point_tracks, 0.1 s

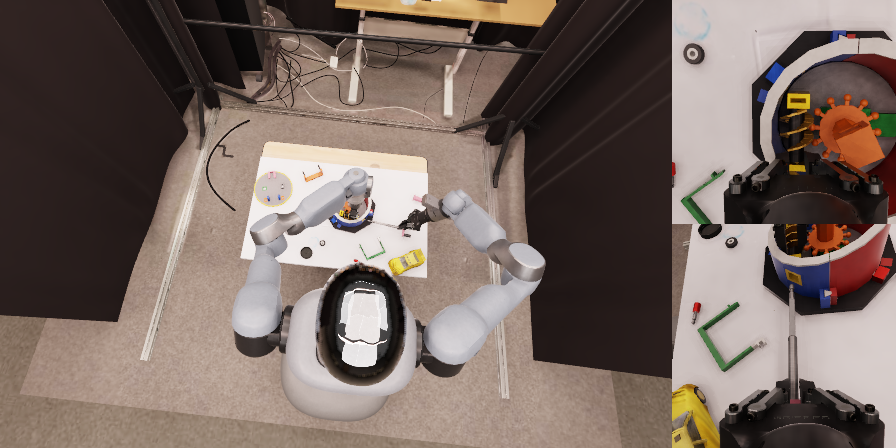R 270 14 1420, -55 30 78, 22 -85 48, 11. L 82 -31 1431, 5 40 92, 21 -90 38, 17. Camera 1400, 1 -31 -95
0: (420.4, 218.5, 1.327)
1: (398.9, 230.5, 1.413)
2: (399.8, 224.3, 1.428)
10: (355.2, 204.3, 1.321)
11: (355.9, 213.1, 1.438)
12: (354.3, 220.8, 1.424)

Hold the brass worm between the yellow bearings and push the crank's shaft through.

0: (420.0, 217.8, 1.328)
1: (398.7, 228.7, 1.416)
2: (399.3, 224.7, 1.426)
10: (355.2, 204.3, 1.321)
11: (355.8, 213.3, 1.437)
12: (354.3, 220.5, 1.424)
